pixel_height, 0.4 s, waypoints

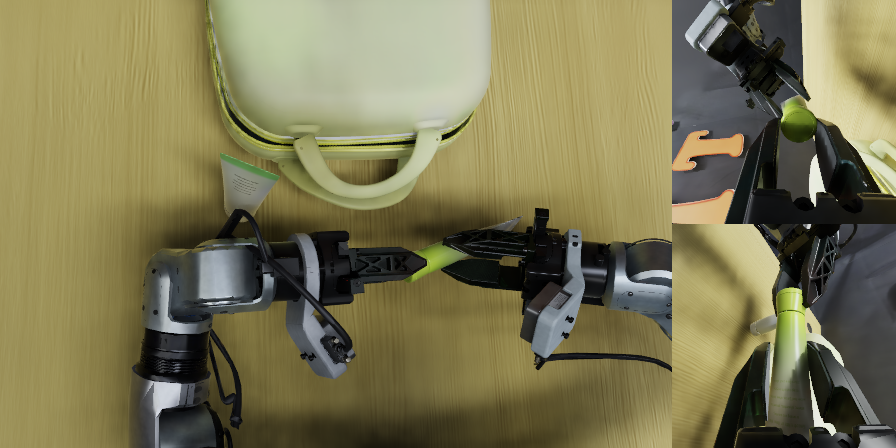R 234 649 133, -94 32 14, -18 -78 59, 26. L 187 645 121, 97 20 12, -22 97 11, 25. Camera 841, 18 96 23, 98 -19 0

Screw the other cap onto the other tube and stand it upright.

R455254193501500500474 L409262198513502504475
